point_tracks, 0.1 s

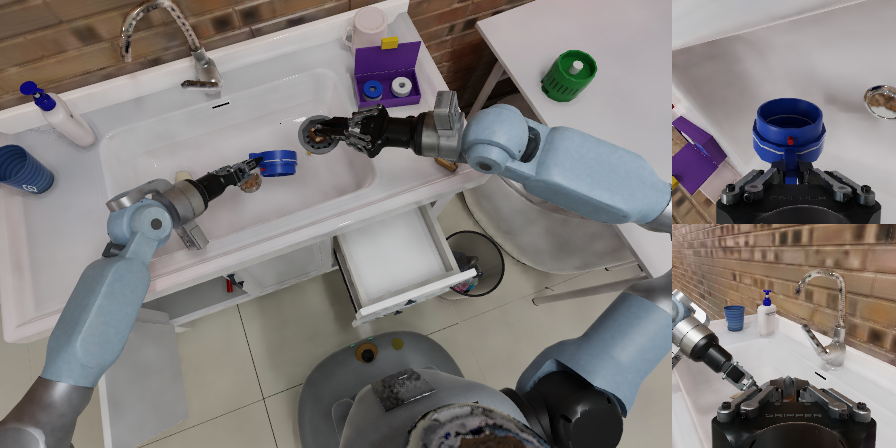R -27 -176 686, -92 -15 36, 26 -92 28, 12. L -175 -142 839, 52 -50 69, -78 5 62, 14. Camera 1339, 0 -30 -95
0: (385.2, 131.7, 0.643)
1: (318.8, 135.0, 0.681)
2: (323.7, 119.8, 0.690)
10: (217.5, 182.7, 0.756)
11: (252.5, 161.2, 0.850)
12: (262.5, 158.9, 0.829)

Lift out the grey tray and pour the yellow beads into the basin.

0: (385.2, 131.7, 0.643)
1: (319.8, 132.1, 0.683)
2: (322.8, 122.7, 0.688)
10: (217.6, 182.8, 0.756)
11: (254.5, 160.8, 0.846)
12: (260.4, 159.5, 0.833)
